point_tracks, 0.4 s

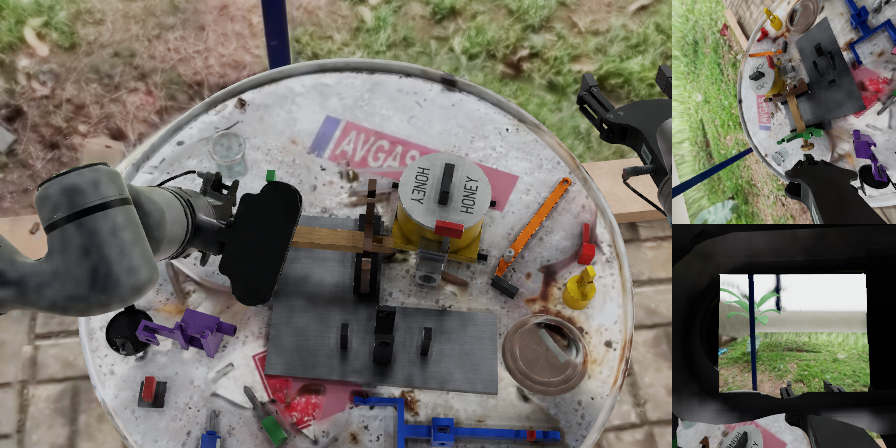R 273 -130 765, -12 -70 70, 99 -12 5, 66. L -114 -7 845, 12 -4 99, -39 92 8, 0. Camera 846, 0 -51 -86
0: (681.9, 169.0, 0.680)
1: (583.8, 90.1, 0.763)
2: (673.3, 80.0, 0.767)
10: (191.3, 221.6, 0.726)
11: (221.7, 226.3, 0.845)
12: (229.0, 208.5, 0.844)

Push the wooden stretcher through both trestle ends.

10: (208.8, 246.5, 0.697)
11: (271.5, 250.6, 0.808)
12: (285.9, 238.4, 0.801)
